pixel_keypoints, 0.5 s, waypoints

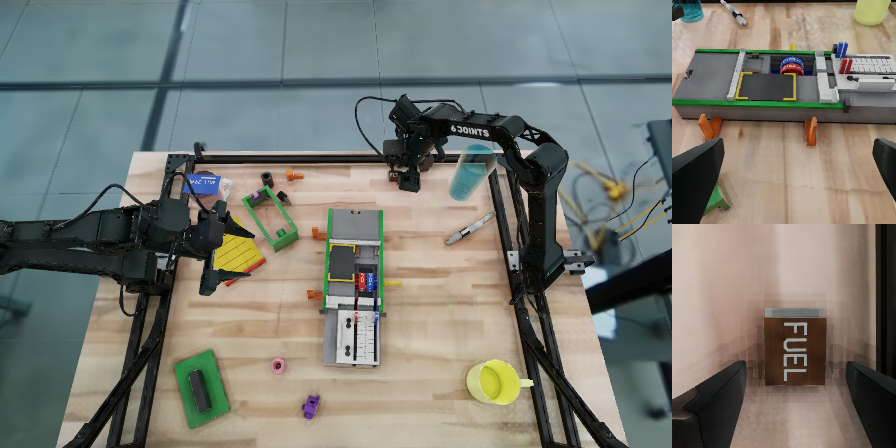R 183 -142 1075, -22 40 89, 7 -91 42, 53. L -184 64 787, 85 21 48, 1 91 -41, 80. Camera 937, -1 -42 -91

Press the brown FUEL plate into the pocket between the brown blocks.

R582390502564431512564422492 L352530500410583498414511502
